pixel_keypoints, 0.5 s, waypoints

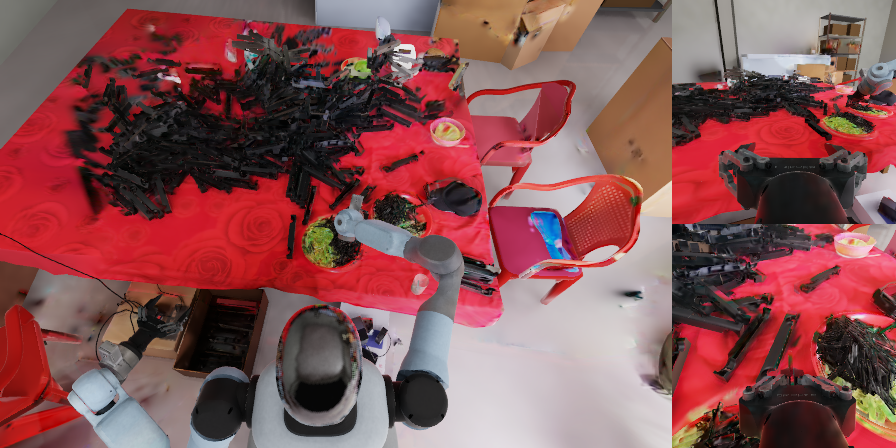R 99 -56 1455, 18 -17 97, 96 25 -14, 6. L -484 232 1066, 36 -59 72, 92 34 -18, 104. Camera 1246, 3 -55 -84

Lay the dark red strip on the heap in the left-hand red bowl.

R509502438513493443516494444
